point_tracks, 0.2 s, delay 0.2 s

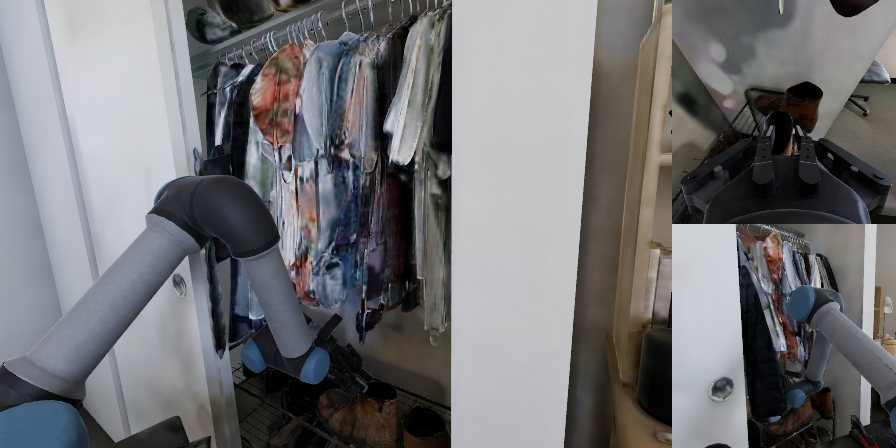R 70 398 824, 80 56 -24, -40 18 -90, 32. Camera 496, -6 -98 -18
0: (326.2, 349.3, 0.853)
1: (366.4, 373.7, 0.848)
2: (359.8, 386.3, 0.801)

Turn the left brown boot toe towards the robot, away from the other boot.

0: (326.5, 348.1, 0.862)
1: (366.2, 374.2, 0.846)
2: (357.8, 386.3, 0.801)
